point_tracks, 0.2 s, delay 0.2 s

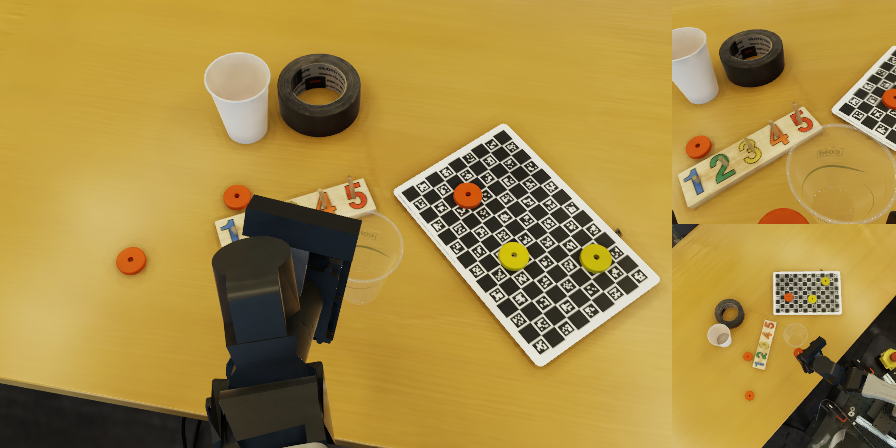R -35 62 677, 15 -47 87, 97 24 -4, 33. Camera 755, -1 -51 -86
0: (276.3, 358.4, 0.572)
1: (278.1, 277.7, 0.678)
2: (327.5, 290.0, 0.676)

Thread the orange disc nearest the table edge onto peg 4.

0: (259.0, 268.9, 0.586)
1: (296.4, 208.2, 0.689)
2: (313.6, 215.1, 0.686)
